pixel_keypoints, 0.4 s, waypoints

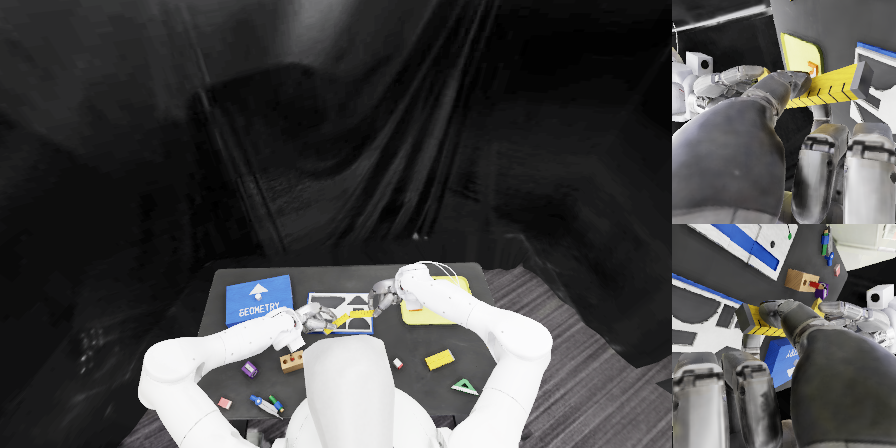R 126 307 1118, -36 90 23, 10 28 -95, 9, tips -40 -88 194, -39 -102 193, -22 -77 99, -3 -78 93, 16 -85 82. L -1 342 1110, 83 49 26, -14 -27 95, 9, tips -44 82 193, -45 99 191, -28 75 100, -8 77 94, 9 86 86. Camera 1231, -3 -66 -75

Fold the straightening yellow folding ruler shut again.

R558599505536637491537642500t500500500i500500500 L469637505502649492502653500i500500500r500500500
